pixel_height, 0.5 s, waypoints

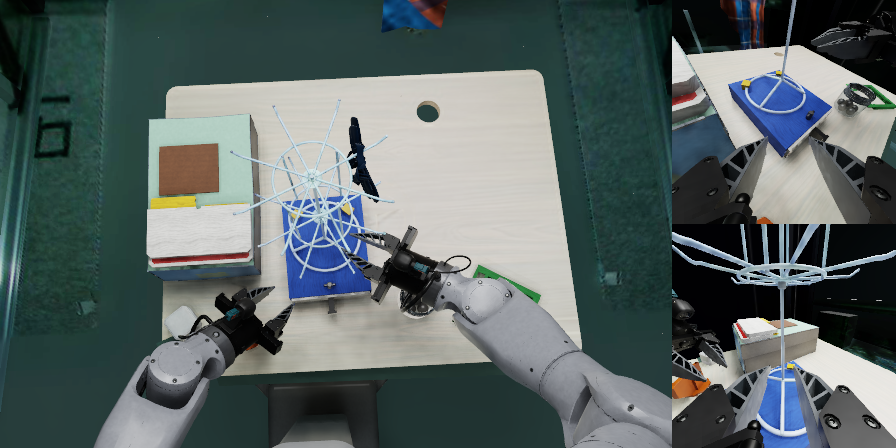R 26 1014 208, -86 20 48, 48 0 87, 27. L -100 1079 118, 57 60 56, 78 -18 -60, 48. Camera 1163, 0 97 23, 100 0 0

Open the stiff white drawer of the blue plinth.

R356259141488508492501 L282296078488500491491
